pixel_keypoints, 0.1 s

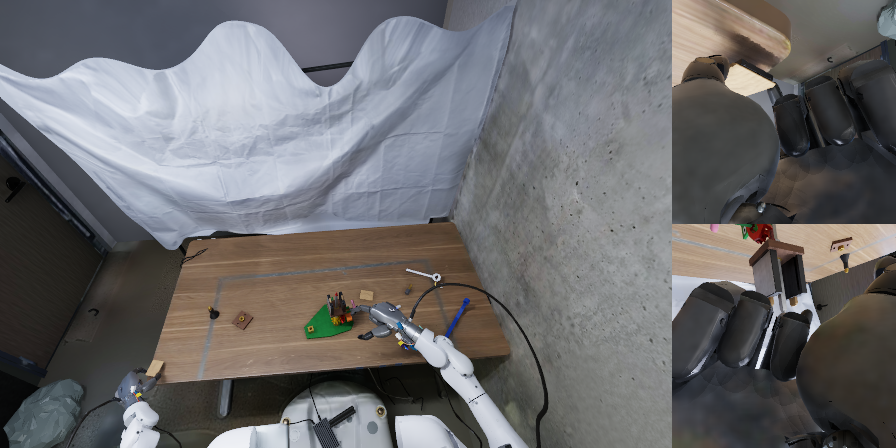R 82 361 1105, -61 51 61, 24 85 -47, 70, tips -80 -126 220, -79 -210 222, -31 -144 124, -10 -148 121, 4 -149 111. L -723 592 1218, 9 23 97, -99 -10 11, 43, tips -55 135 228, -53 189 229, -23 143 133, -4 147 129, 11 154 118. Camera 1311, -3 -66 -75

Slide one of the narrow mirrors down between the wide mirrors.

R554621489525625489534665475t500500500i500501500m500500500r500500500l500500500 L301722493319711492323713496i500500500m500500500l500500500
